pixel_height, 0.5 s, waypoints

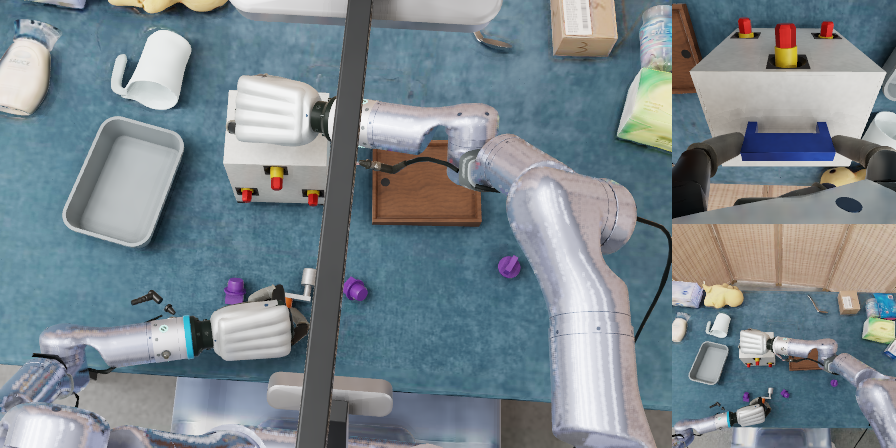R -79 1030 468, 1 95 31, -100 0 2, 68, tips 1 90 126, -10 148 141, -17 88 82, -34 80 76, -54 84 76. L -78 1210 249, 29 83 48, 96 -23 -18, 20, tips -10 102 117, 7 119 145, 12 80 78, 30 77 73, 48 81 67. Camera 1221, 0 95 30, 100 0 0

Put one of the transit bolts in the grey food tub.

R277124191500500500454t500500500i500499500 L284310012500500500516t500498503i500504501
